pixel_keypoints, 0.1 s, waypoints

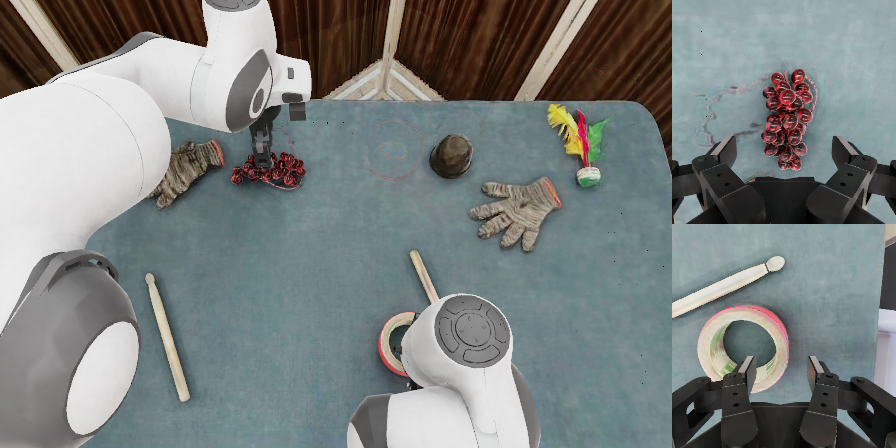R 124 223 733, 0 38 92, -6 92 -38, 46. L -127 -148 862, -1 39 92, 5 92 -39, 85. Camera 852, 1 -38 -92

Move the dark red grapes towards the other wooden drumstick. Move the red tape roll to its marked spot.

R587703558574683549575749549 L426355555434443549435373547
